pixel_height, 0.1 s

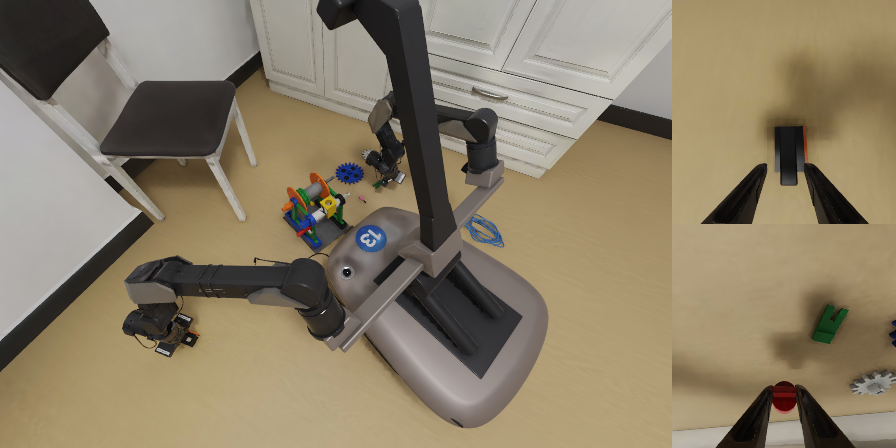R 271 990 883, 32 82 48, -81 -3 59, 21. L -501 985 179, -19 98 6, 33 0 94, 37. Camera 1061, 0 85 53, 100 0 0

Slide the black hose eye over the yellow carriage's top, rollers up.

R387177078492497509479 L185337063500499498501
